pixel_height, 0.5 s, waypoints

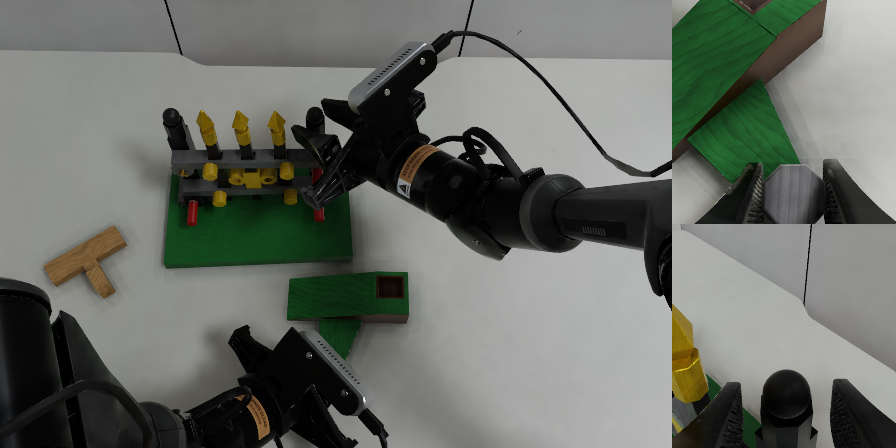R -19 540 406, -69 31 66, 68 -3 73, 37. L -6 673 181, 55 65 53, 69 0 -72, 24. Camera 700, 0 89 47, 100 0 0

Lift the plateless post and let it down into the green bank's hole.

R318122159500500500471 L330365027500500500488
